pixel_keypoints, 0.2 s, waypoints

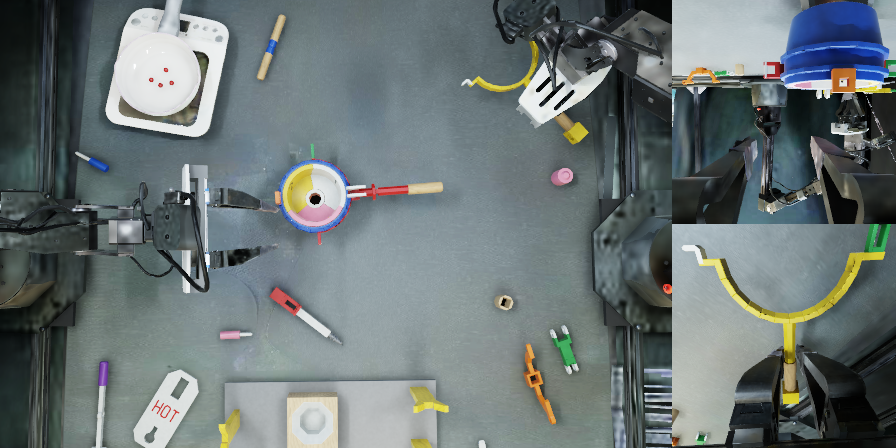R 293 -175 800, -1 4 100, 73 -68 3, 10. L -84 5 719, 95 0 32, -2 -100 6, 40. Camera 849, 0 -7 -100

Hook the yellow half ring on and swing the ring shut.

R729293445670314448679297448 L363562487464522459463600458
